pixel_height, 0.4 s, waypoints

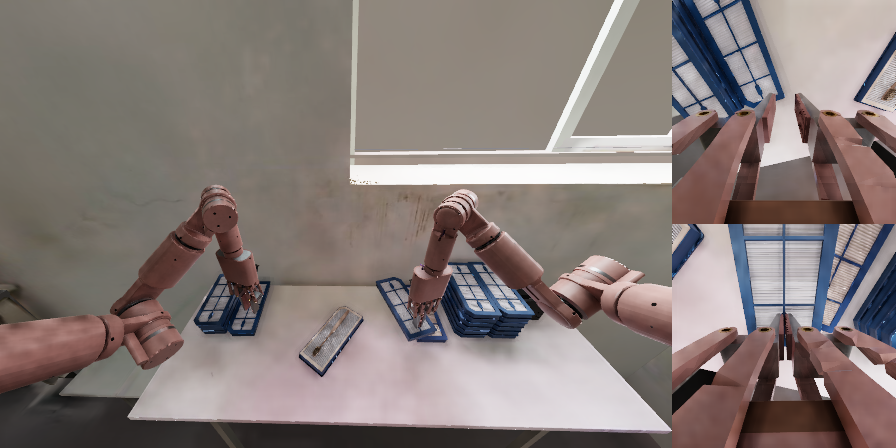R 213 557 386, -1 100 0, 96 1 29, 2. L -246 527 419, 0 100 0, 94 0 -34, 21. Base. Camera 645, -1 53 85, 100 2 0

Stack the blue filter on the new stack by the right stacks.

R432319074500534499498 L237307097500461500501 B500500500
